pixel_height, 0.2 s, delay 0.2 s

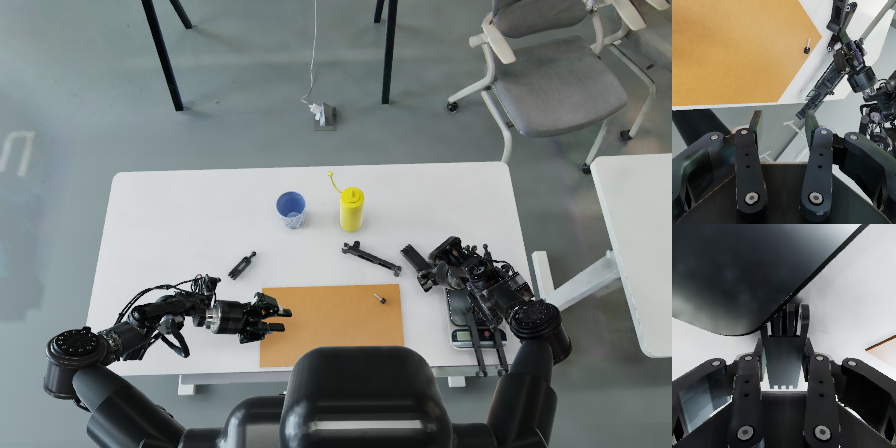R 237 1257 421, -32 86 39, -77 0 -64, 34. L -133 1133 254, 84 53 7, 41 -72 57, 43. Camera 1272, -1 91 41, 100 1 0

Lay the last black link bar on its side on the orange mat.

R427267036500500500488 L283320139500500500501
